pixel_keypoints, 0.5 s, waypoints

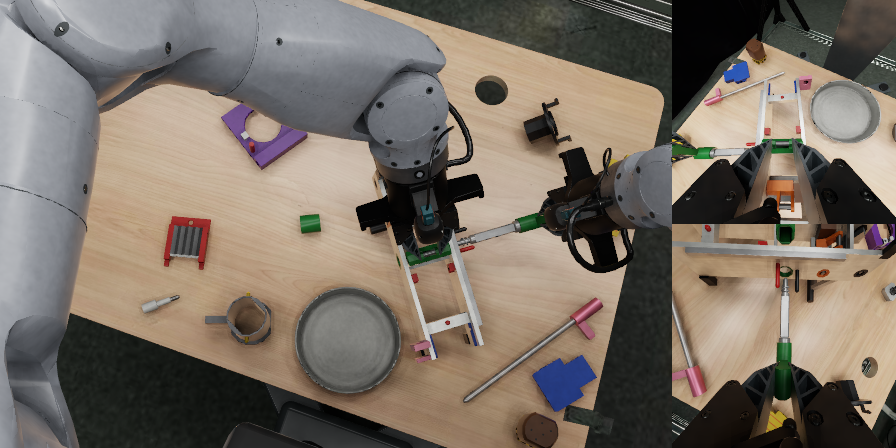R 270 -7 893, -31 14 94, -27 -96 5, 10. L 112 28 844, 23 64 73, -96 28 6, 22. Camera 937, 0 -29 -96

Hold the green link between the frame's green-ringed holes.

R771469500710503500705480500 L582431505583536503600529506
